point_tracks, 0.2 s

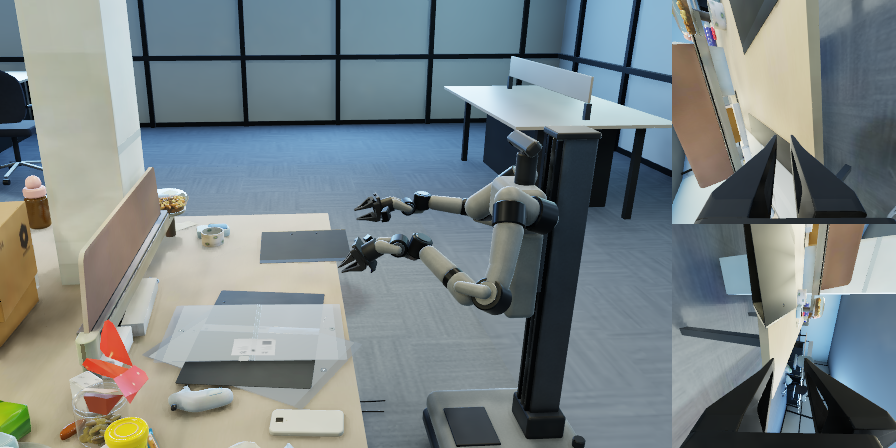R 84 -38 2326, -96 29 -5, -25 -89 -37, 36. L 21 133 1890, -79 49 37, 58 79 20, 16. Base. Camera 834, 0 -94 -34
0: (388.6, 204.7, 2.333)
1: (360.0, 220.5, 2.337)
2: (356.5, 207.2, 2.316)
10: (374.8, 248.8, 1.846)
11: (346.4, 272.2, 1.893)
12: (339.5, 263.1, 1.886)
base: (0.000, 0.000, 0.000)

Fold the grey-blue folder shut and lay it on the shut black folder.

0: (388.6, 204.7, 2.332)
1: (360.0, 220.5, 2.337)
2: (356.5, 207.2, 2.316)
10: (371.0, 252.5, 1.818)
11: (342.5, 277.6, 1.859)
12: (336.1, 270.1, 1.852)
